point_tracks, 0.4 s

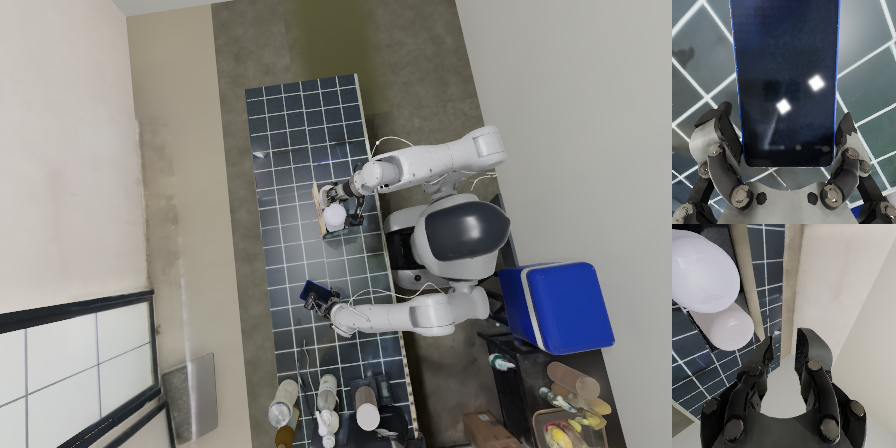R -31 -86 968, -66 25 71, -72 8 -69, 23. L -43 339 1206, -35 -3 94, 43 -89 13, 101. Camera 1332, -1 -13 -99
0: (350.6, 188.7, 0.883)
1: (331.7, 200.1, 0.983)
2: (322.7, 200.2, 0.953)
10: (335.9, 308.4, 1.094)
11: (332.3, 287.2, 1.215)
12: (320.5, 312.5, 1.198)

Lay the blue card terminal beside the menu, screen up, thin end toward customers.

0: (350.6, 188.7, 0.882)
1: (331.8, 200.1, 0.983)
2: (322.7, 200.2, 0.952)
10: (322.3, 296.1, 1.096)
11: (317.1, 280.6, 1.213)
12: (312.3, 298.1, 1.206)
